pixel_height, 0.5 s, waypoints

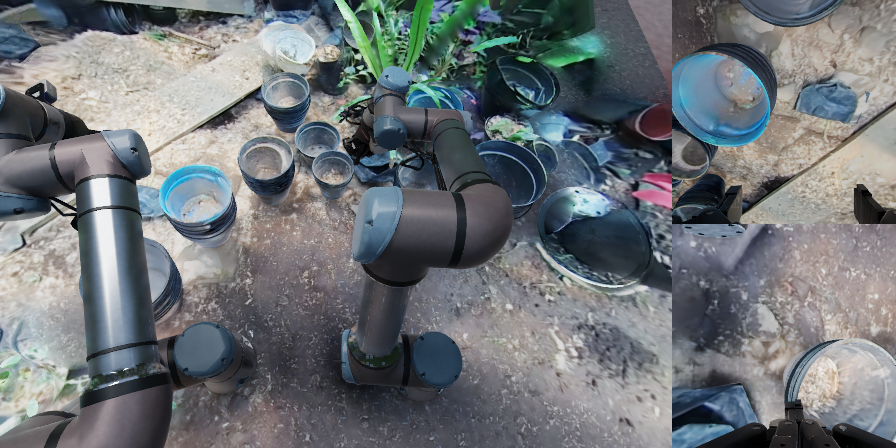R 78 934 708, -25 97 -3, -96 -25 -14, 0. L -469 645 515, 3 88 47, -100 2 3, 87. Camera 1088, 2 89 46, 100 -2 0

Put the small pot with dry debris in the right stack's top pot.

R355166142501528498540
